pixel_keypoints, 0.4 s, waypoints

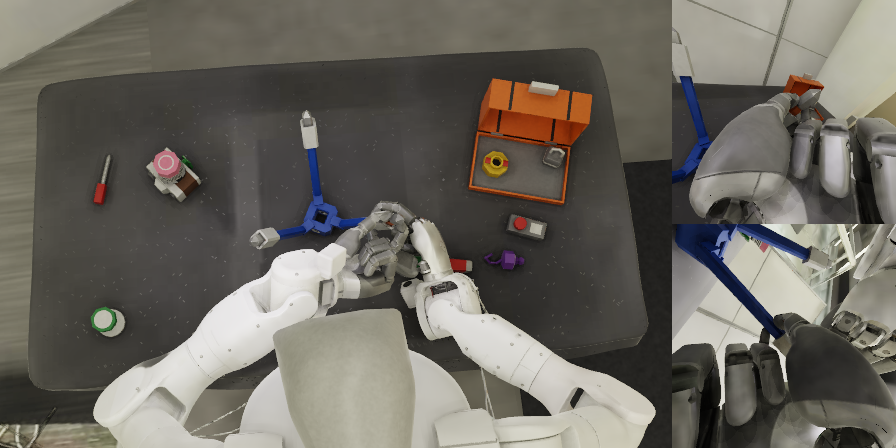R 64 -5 1443, -92 -34 19, -38 90 -21, 14, tips -45 -87 192, -42 -105 191, -23 -77 97, -4 -81 91, 15 -88 82. L 101 -10 1373, 55 -84 0, 79 51 34, 11, tips -40 87 193, -39 106 192, -21 75 100, -1 76 94, 18 83 84. Camera 1538, 0 -24 -97

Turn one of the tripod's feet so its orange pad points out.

R597531500537489499532504501t500500500i500500500 L523579492566496490557487493
